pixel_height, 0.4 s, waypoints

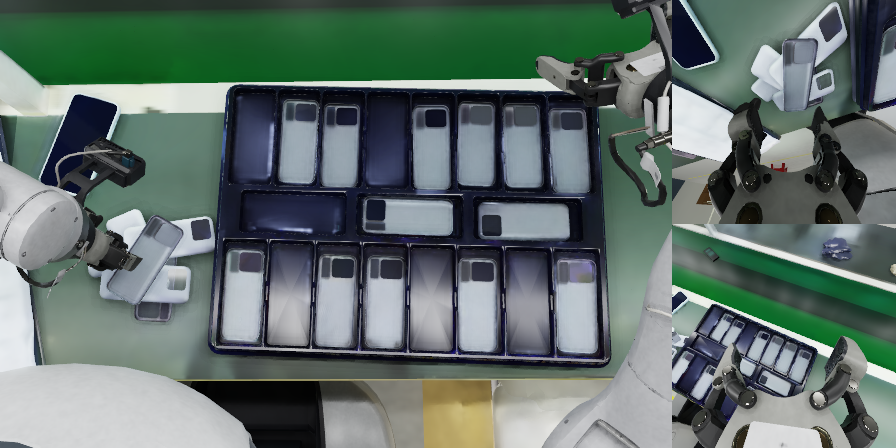R 246 571 305, -32 57 76, 92 0 39, 121. L -321 790 124, 0 100 1, 88 1 -47, 64. Camera 900, -3 98 19, 100 3 0

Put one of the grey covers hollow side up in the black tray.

L132252102488501506499
